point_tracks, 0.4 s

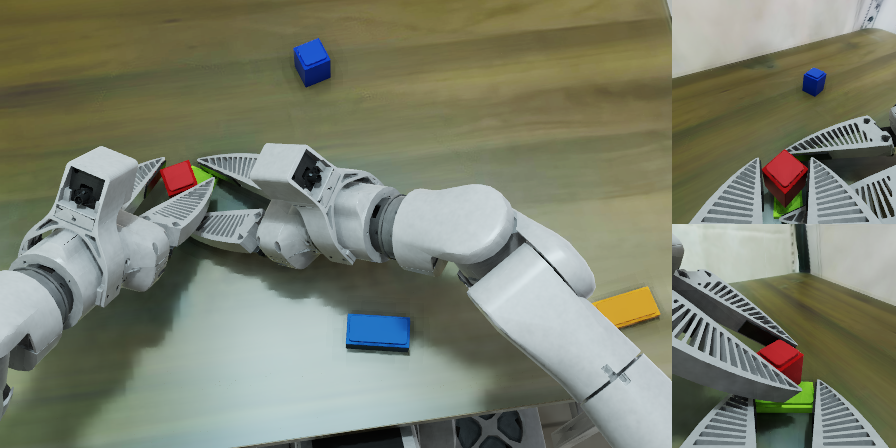R -145 -31 942, -80 -13 59, 39 -86 34, 60. L -158 -44 912, 30 -41 86, 92 37 -15, 47. Camera 882, 0 -37 -93
0: (284.8, 208.3, 0.871)
1: (180.3, 227.1, 0.928)
2: (214.2, 162.5, 0.955)
10: (120.5, 229.9, 0.809)
11: (210.1, 192.8, 0.907)
12: (151.7, 169.2, 0.917)

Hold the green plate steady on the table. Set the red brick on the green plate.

0: (284.7, 208.2, 0.871)
1: (181.1, 225.5, 0.929)
2: (213.4, 164.1, 0.955)
10: (124.0, 232.0, 0.818)
11: (210.7, 194.0, 0.916)
12: (155.7, 171.8, 0.925)
